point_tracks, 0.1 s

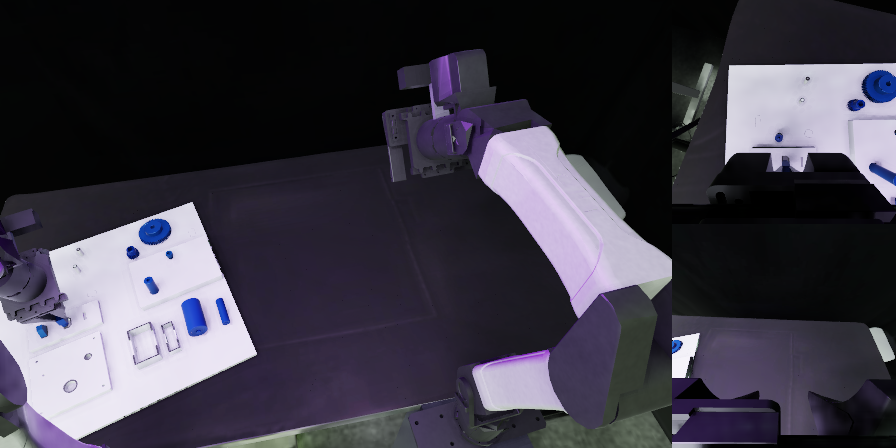R 129 -86 712, -20 -13 97, 97 -19 17, 73. L -464 154 739, -19 29 94, 89 -35 29, 9. Camera 719, 0 -63 -78
0: (449.1, 171.2, 0.595)
1: (388.6, 175.2, 0.704)
2: (442.8, 165.4, 0.720)
10: (24.2, 307.9, 0.626)
11: (67.0, 312.6, 0.743)
12: (48.4, 319.6, 0.735)

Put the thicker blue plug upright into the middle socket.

0: (449.1, 171.1, 0.595)
1: (388.5, 175.2, 0.704)
2: (442.8, 165.5, 0.720)
10: (25.6, 307.7, 0.630)
11: (65.2, 314.1, 0.745)
12: (52.4, 318.9, 0.739)
